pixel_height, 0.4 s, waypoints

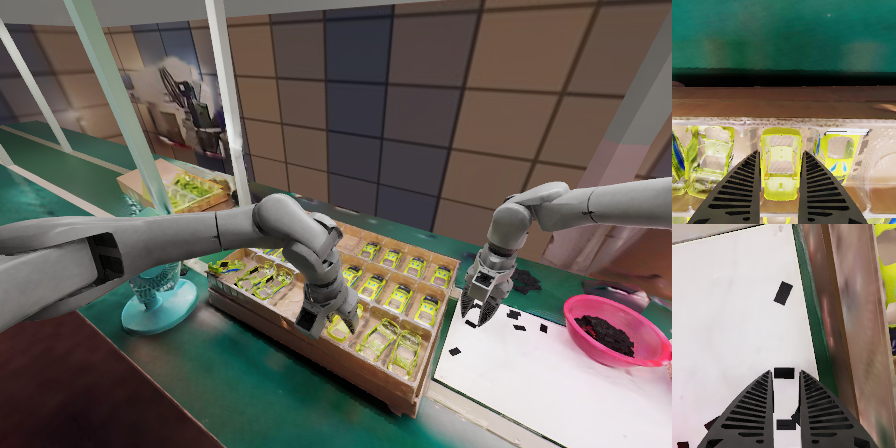R 379 636 494, 0 100 0, -73 0 68, 34. L 12 582 436, 16 95 27, -85 -1 52, 55. Base. Camera 670, 0 55 84, 100 1 0

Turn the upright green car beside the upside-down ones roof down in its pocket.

R473318033500500500499 L343323087500500499513 B500500500
